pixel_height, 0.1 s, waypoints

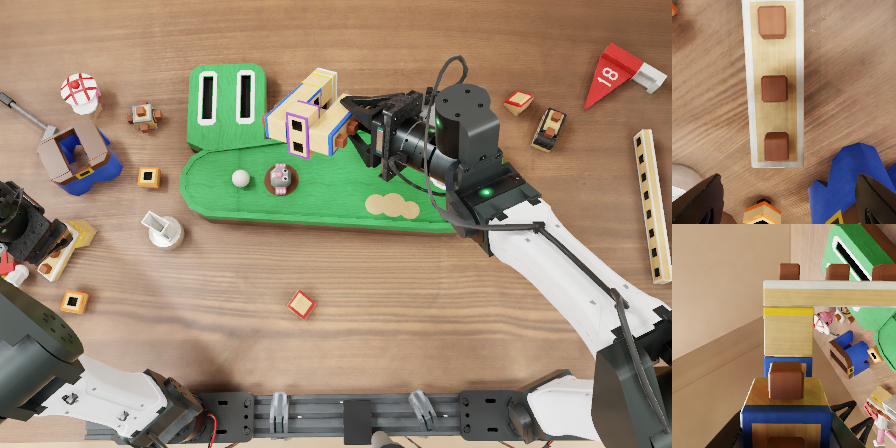R 12 680 352, -76 32 56, -1 86 -50, 31. L -435 820 238, 12 98 18, -79 -1 61, 65. Camera 907, -1 96 28, 100 1 0

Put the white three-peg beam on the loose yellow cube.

R350114226500499500487 L054230076497498500501
